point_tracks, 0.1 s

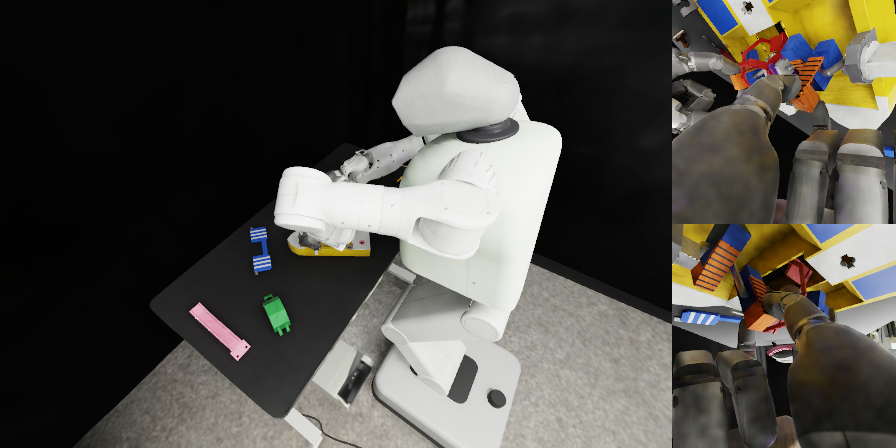R -60 -59 1202, -35 79 50, 93 24 26, 18, tips -43 -82 195, -42 -109 196, -24 -79 96, -4 -83 91, 16 -88 80. L -75 31 1110, 15 20 97, -96 25 9, 18, tips -42 81 195, -42 108 195, -25 76 100, -5 79 94, 14 82 85. Camera 935, 0 -67 -74
0: (331.2, 183.4, 1.142)
1: (316.4, 208.1, 1.197)
2: (325.5, 210.5, 1.207)
3: (-0.043, -0.082, 0.195)
4: (-0.042, -0.109, 0.196)
5: (-0.024, -0.079, 0.096)
6: (-0.004, -0.083, 0.091)
7: (0.016, -0.088, 0.080)
10: (308.1, 226.3, 0.994)
11: (310.8, 233.8, 1.112)
12: (320.7, 231.3, 1.108)
13: (-0.042, 0.081, 0.195)
14: (-0.042, 0.108, 0.195)
15: (-0.025, 0.076, 0.100)
16: (-0.005, 0.079, 0.094)
17: (0.014, 0.082, 0.085)

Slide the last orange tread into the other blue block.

0: (331.2, 183.4, 1.142)
1: (317.8, 208.4, 1.199)
2: (324.1, 210.1, 1.206)
10: (308.4, 226.9, 0.996)
11: (313.4, 233.7, 1.113)
12: (318.6, 232.4, 1.111)
